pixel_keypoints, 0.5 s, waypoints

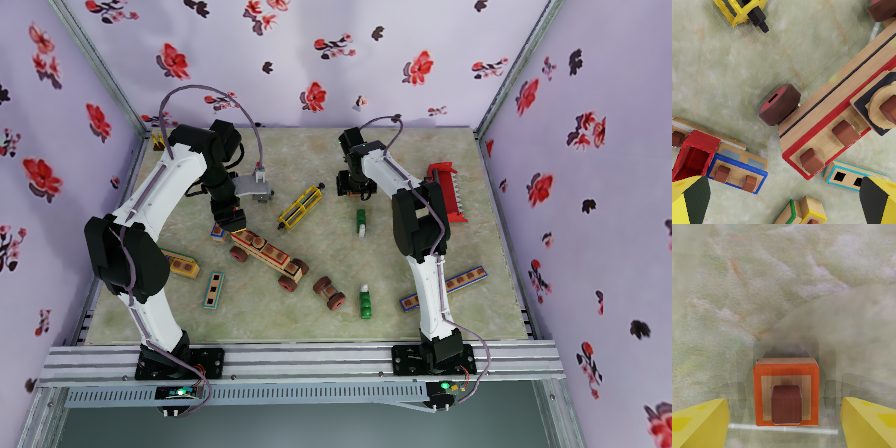R 57 -101 1071, -6 25 97, 99 -8 8, 57. L -242 -28 867, 12 53 84, 28 80 -54, 78. Camera 912, 2 -48 -88

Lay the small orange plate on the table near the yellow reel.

R524429508507453507529450507 L378430537406492544385456527
